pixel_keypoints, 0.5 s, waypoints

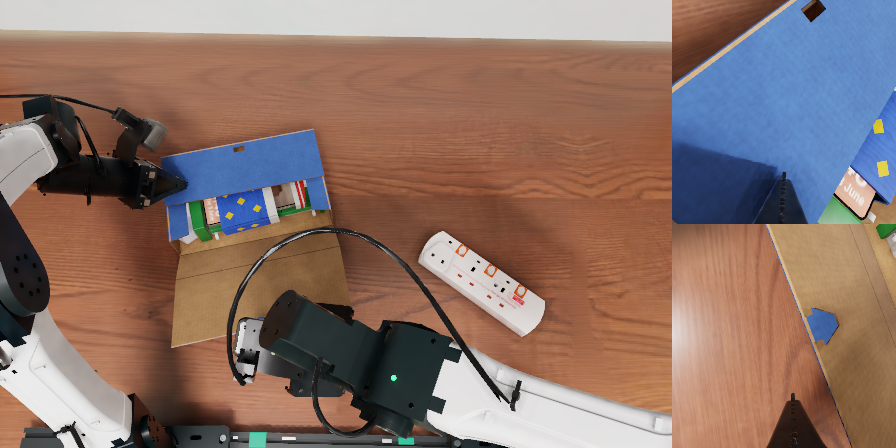R -55 150 602, -47 7 88, 7 -99 12, 0. L -255 -63 758, 68 2 74, 68 35 -64, 0. Camera 750, -1 -39 -92

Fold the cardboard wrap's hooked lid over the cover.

R514736558466677544470656537 L265433502346447502340440502
